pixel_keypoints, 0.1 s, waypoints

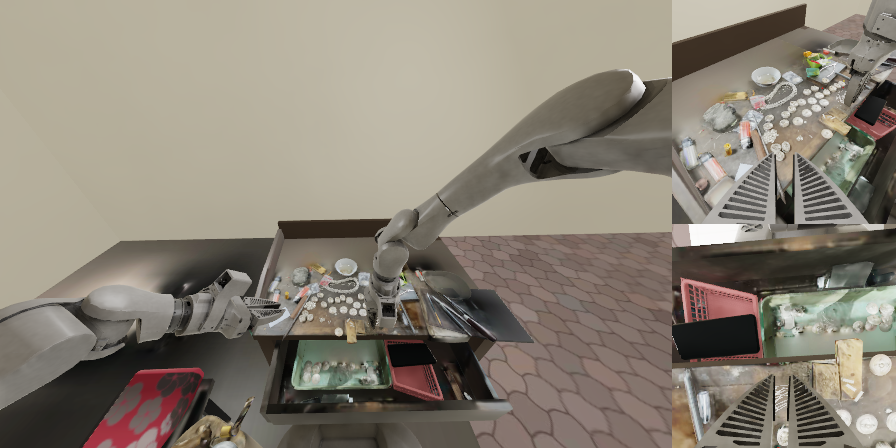R 137 336 645, 2 84 55, -100 -2 7, 16. L -167 246 557, 52 32 79, 70 39 -61, 19. Base. Camera 662, -2 -84 -55

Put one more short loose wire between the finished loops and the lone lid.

R546612487545646488537645488 L405629501447635495438620505 B500500499
